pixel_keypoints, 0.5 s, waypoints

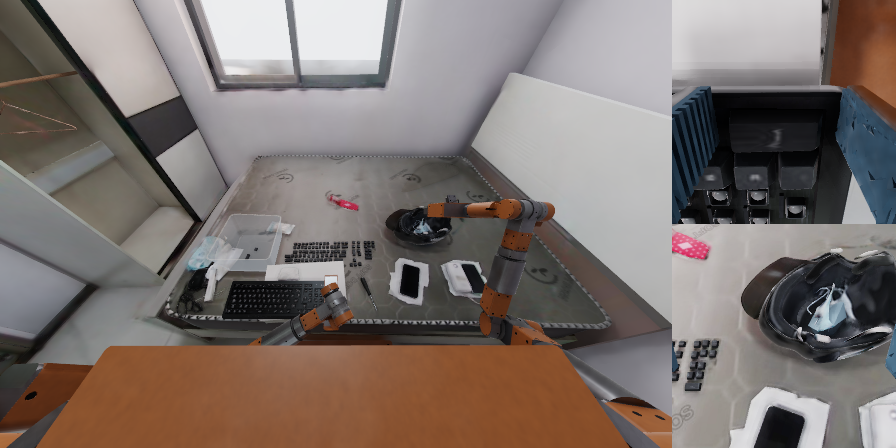R 394 -48 718, 0 -5 100, 100 2 0, 88. L -15 322 722, 0 54 84, 1 84 -54, 48. Base. Camera 877, 0 -69 -73

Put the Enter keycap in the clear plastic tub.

R623480500588481500616482500 L495616500496629518496621482 B500500500
